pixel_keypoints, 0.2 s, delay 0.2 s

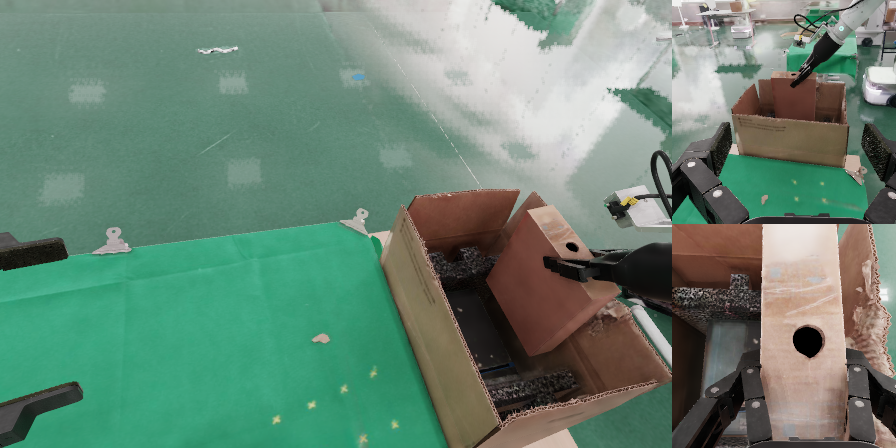R 381 59 677, -17 0 99, 96 -20 17, 46. L -165 56 260, 87 -18 46, 42 76 -50, 99. Camera 745, 10 -63 -77

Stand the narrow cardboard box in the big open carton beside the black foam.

R778578528715566530725562518
